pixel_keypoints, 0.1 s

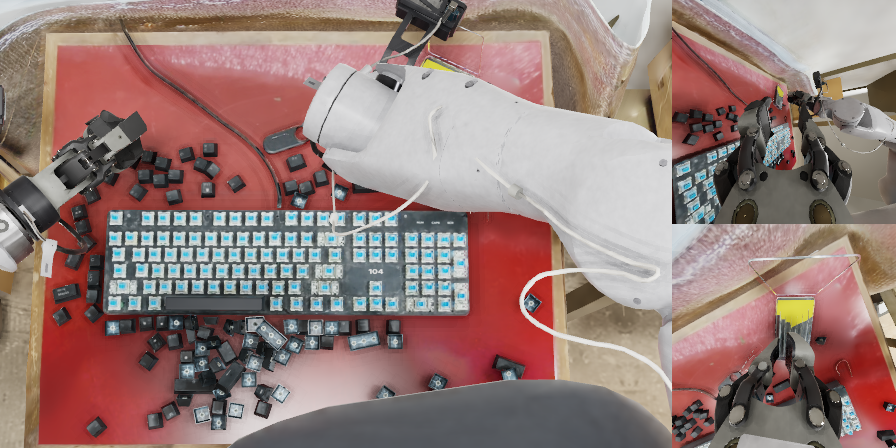R 95 -160 990, 27 -29 92, 88 47 -11, 8. L -215 -99 871, 68 -64 35, 40 -8 -91, 35. Camera 1005, 0 -22 -97

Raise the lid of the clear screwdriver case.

R557314507558320513576332514 L202466500300351498291367502
